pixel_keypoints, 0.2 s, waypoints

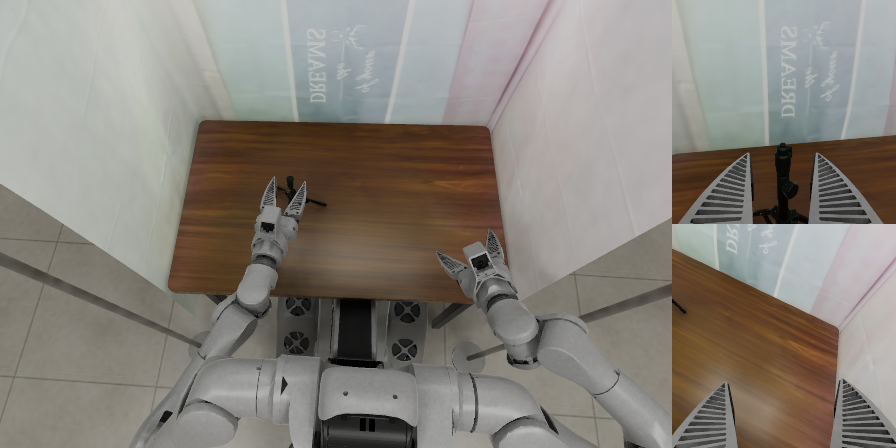R 307 50 1060, -2 -43 90, 90 -41 -17, 119. L -124 -102 1167, 16 -79 60, 99 16 -6, 70. Camera 1224, 0 -38 -93

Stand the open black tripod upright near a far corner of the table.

R643571500602547499654514501 L442492504468443504438436504
